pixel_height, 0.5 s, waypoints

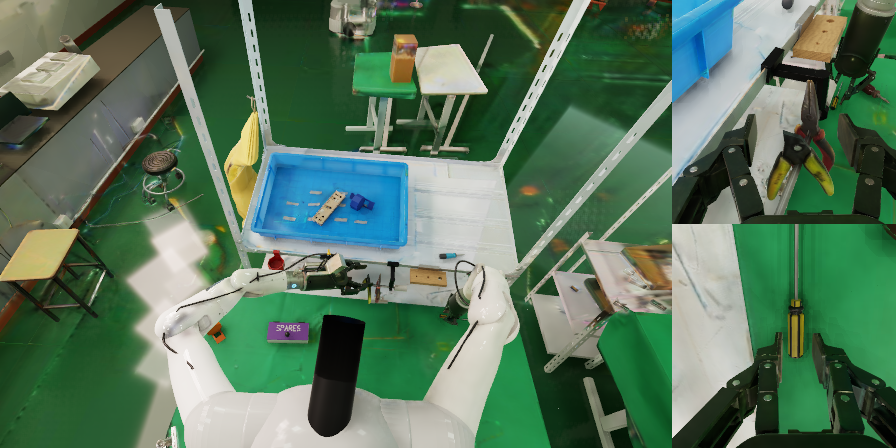R 469 1252 600, 3 98 20, -14 20 -97, 24. L 135 1005 623, 91 31 27, 26 5 -96, 65. Camera 1281, 2 76 65, 100 -3 0

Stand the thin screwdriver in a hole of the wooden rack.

R445316017500500500496 L368276276500500500501
